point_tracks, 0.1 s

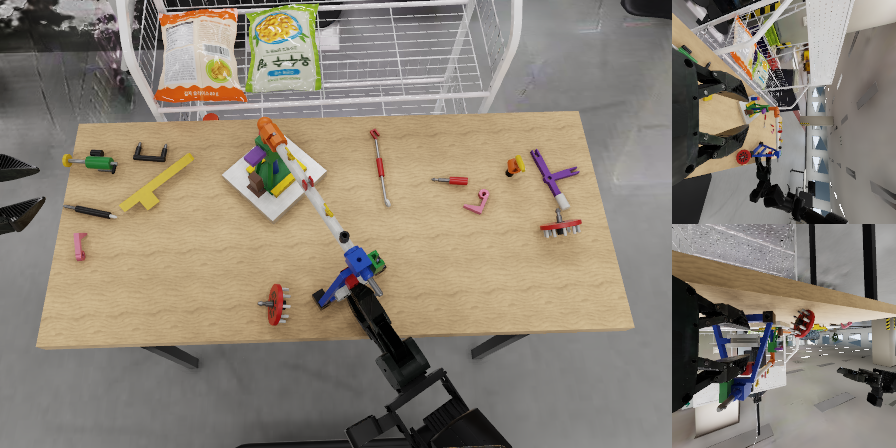R 22 100 800, -54 -80 27, 4 -35 -94, 45. L -402 -51 674, 90 -26 34, 38 86 -35, 44. Camera 846, 0 -38 -92
0: (393.1, 352.1, 0.768)
1: (348.6, 291.4, 0.831)
2: (351.3, 282.0, 0.769)
10: (-70.0, 208.4, 0.633)
11: (39.7, 206.2, 0.663)
12: (31.6, 166.7, 0.685)

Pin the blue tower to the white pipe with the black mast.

0: (393.0, 352.2, 0.768)
1: (348.6, 291.5, 0.831)
2: (351.4, 281.9, 0.769)
10: (-70.1, 208.8, 0.633)
11: (39.5, 206.1, 0.663)
12: (31.6, 167.4, 0.685)
